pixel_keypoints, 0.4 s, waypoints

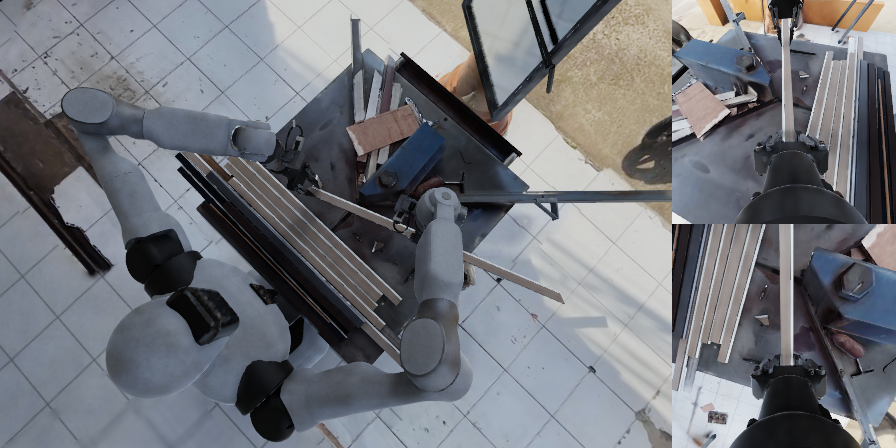R 237 32 1162, 3 21 98, 41 -90 18, 28. L -62 -99 1192, 45 37 81, -40 90 -18, 28. Camera 1219, 0 -20 -98

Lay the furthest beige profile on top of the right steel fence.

R623488513621508510622498506 L492460490515483490516474485
